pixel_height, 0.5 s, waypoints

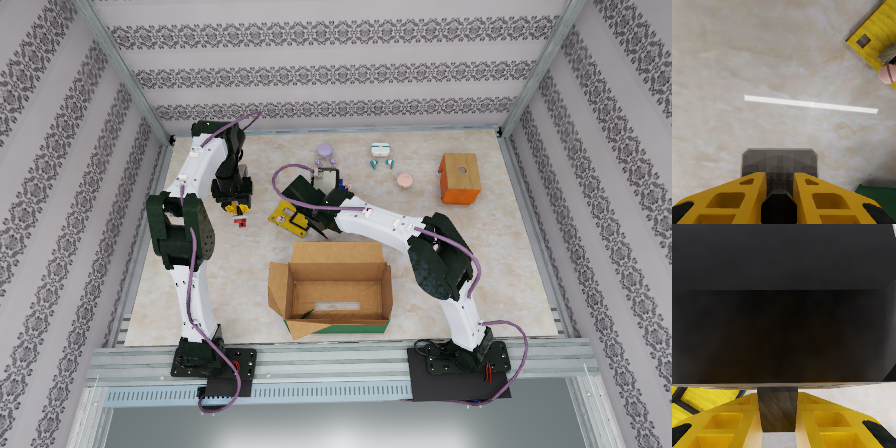R -40 829 535, 2 72 69, 100 -1 -2, 15. L -268 827 515, 2 98 -18, 99 1 12, 13. Camera 956, -1 87 49, 100 1 0

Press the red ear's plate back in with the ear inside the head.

R325202128500500500485 L268190141479390464487
